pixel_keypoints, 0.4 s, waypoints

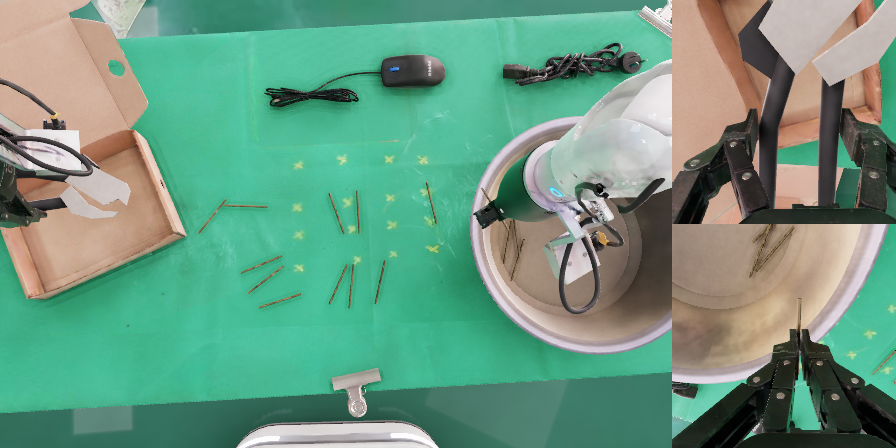R 220 -22 825, 1 11 99, -86 51 -5, 4. L -395 -46 793, -4 14 99, 14 98 -13, 64. Camera 953, 0 -16 -99

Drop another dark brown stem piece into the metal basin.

R731474550706486543695497543 L155416500203472504201425497
